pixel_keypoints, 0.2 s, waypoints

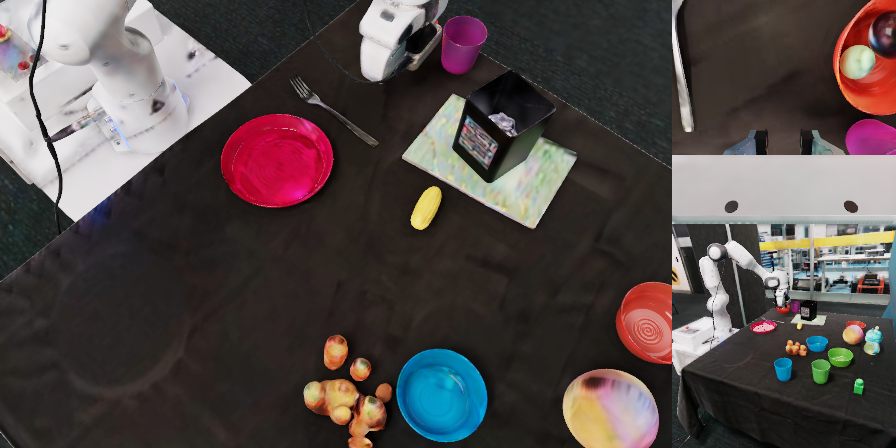R 115 -280 913, 6 42 91, 59 -75 31, 27. Camera 775, 0 -46 -89

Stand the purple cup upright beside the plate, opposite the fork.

R605146487587244489603214490
